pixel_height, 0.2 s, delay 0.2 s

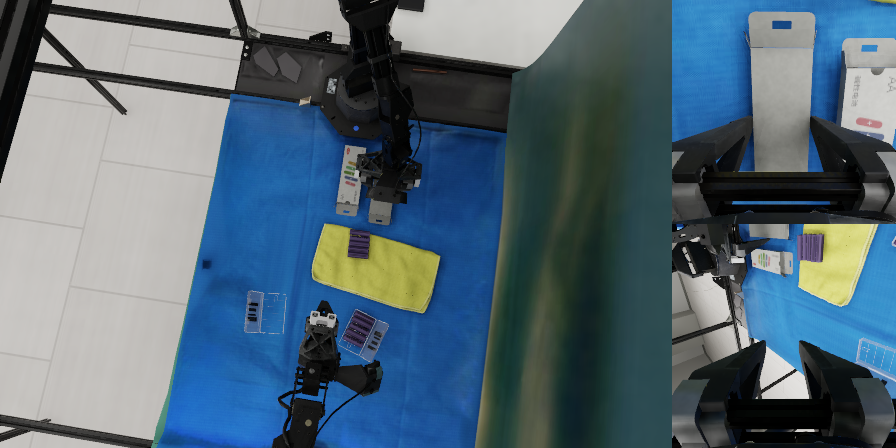R -25 1066 22, 12 64 76, -10 76 -64, 30. L 113 1274 329, -6 95 -29, -99 -1 15, 54. Camera 1302, 0 98 18, 100 0 0

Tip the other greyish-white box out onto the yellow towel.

R325314236500500500499 L384188028500499500492
